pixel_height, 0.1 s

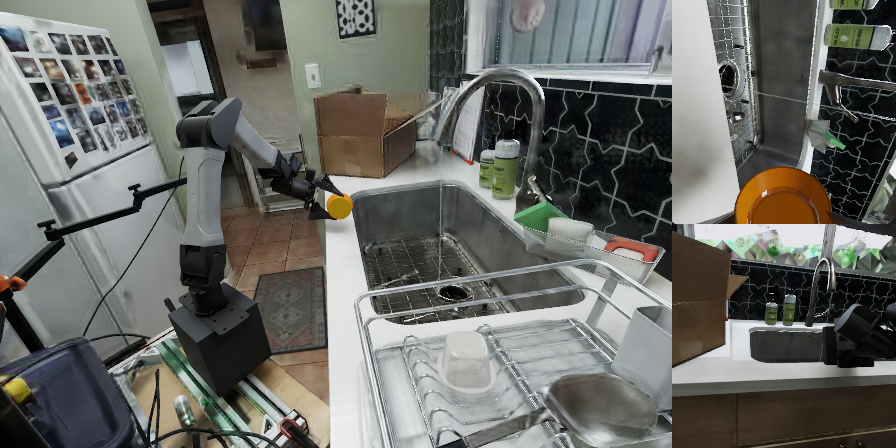R -45 356 849, 91 39 -14, 40 -92 4, 67. Camera 687, -6 43 90, 99 13 0

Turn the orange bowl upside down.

R335204338439475507493
